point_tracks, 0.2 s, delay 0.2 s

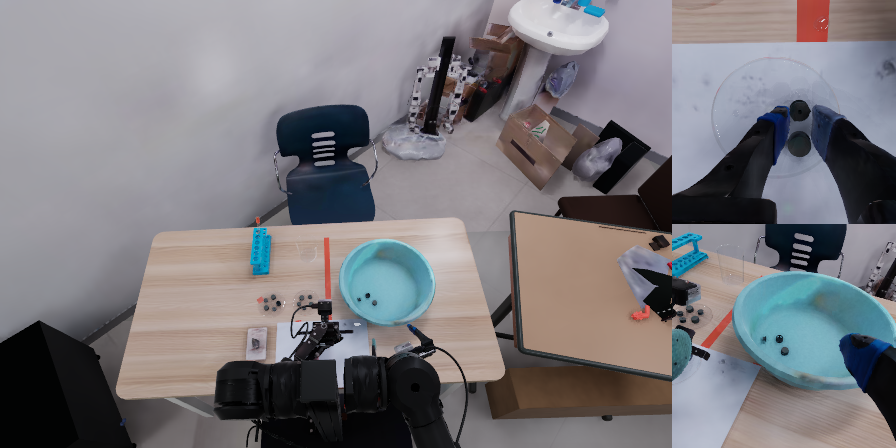R 149 292 1020, -31 -67 67, 93 -36 8, 94. L -30 347 1231, 1 24 97, 100 -3 0, 13. Camera 1238, -2 -56 -83
0: (411.9, 375.4, 0.939)
1: (372.1, 341.4, 1.016)
2: (411.4, 325.2, 1.025)
10: (325.3, 332.7, 1.115)
11: (331.9, 331.3, 1.231)
12: (321.6, 331.6, 1.231)

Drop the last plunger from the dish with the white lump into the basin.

10: (328.1, 315.4, 1.070)
11: (339.0, 311.1, 1.186)
12: (332.9, 309.6, 1.190)
